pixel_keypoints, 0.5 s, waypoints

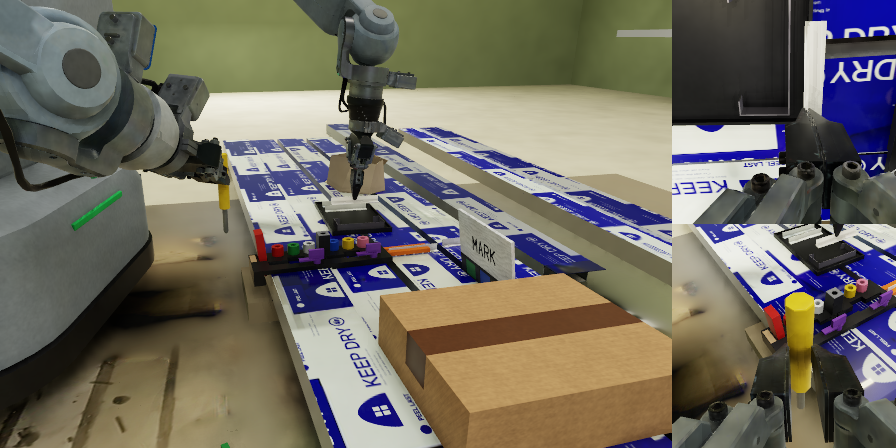R -146 -56 657, 22 18 96, 97 9 -24, 13. L 37 -56 1016, -9 95 31, 23 32 -92, 0. Camera 448, 0 -94 -34

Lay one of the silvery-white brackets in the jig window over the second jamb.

R337390500379433498394435502 L531381372525486379522481376
